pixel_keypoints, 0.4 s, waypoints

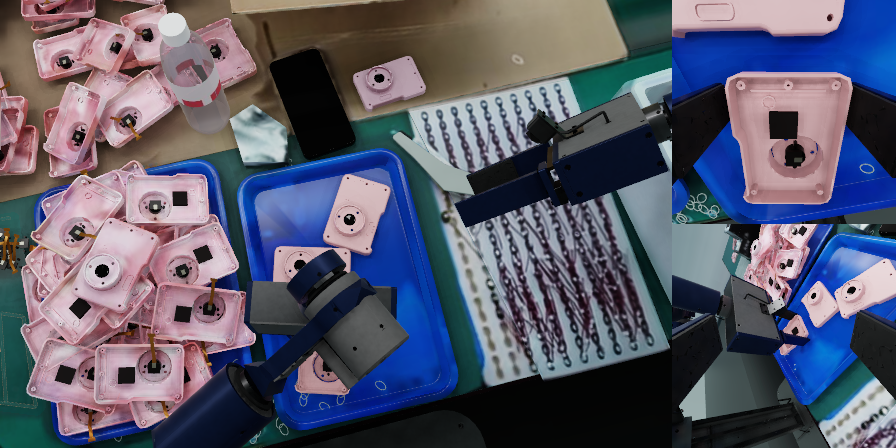R 147 -30 694, -84 35 41, 29 -35 89, 86. L -14 131 843, 1 29 96, 100 4 -2, 76. Camera 868, -1 -29 -96

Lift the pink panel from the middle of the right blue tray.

R756390503636486500646435505 L486633500519659500459655500
